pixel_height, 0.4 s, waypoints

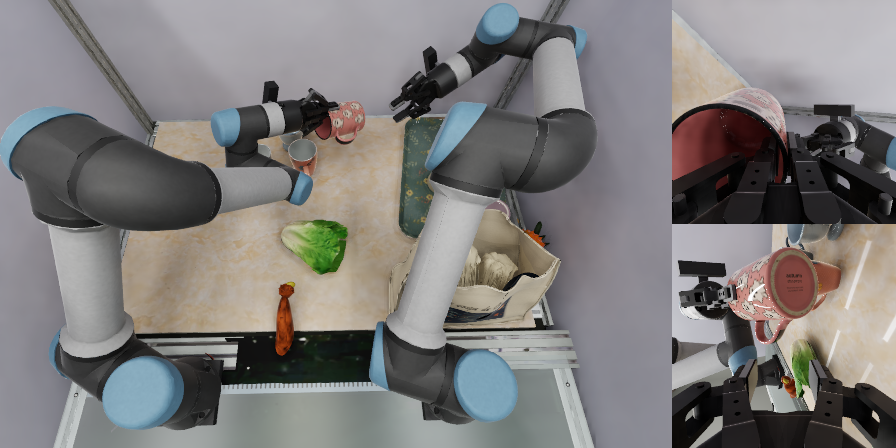R 157 685 665, -84 34 -43, 34 94 9, 44. L -18 667 655, 81 32 50, 27 -95 17, 7. Camera 909, -1 90 44, 100 1 0

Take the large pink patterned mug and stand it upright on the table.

R419109201517516443529 L336110209477500539494
